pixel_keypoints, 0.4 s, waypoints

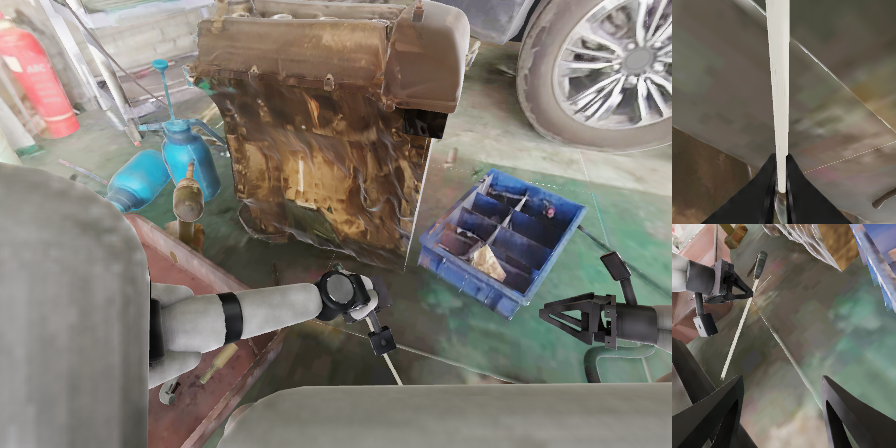R 375 154 583, -76 1 65, 65 0 76, 49. L 58 182 743, 3 39 92, -93 36 -12, 6. Base. Camera 745, -2 -71 -71

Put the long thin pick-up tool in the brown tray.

R804649500709636497715623503 L501595436497611450504602451 B500500500
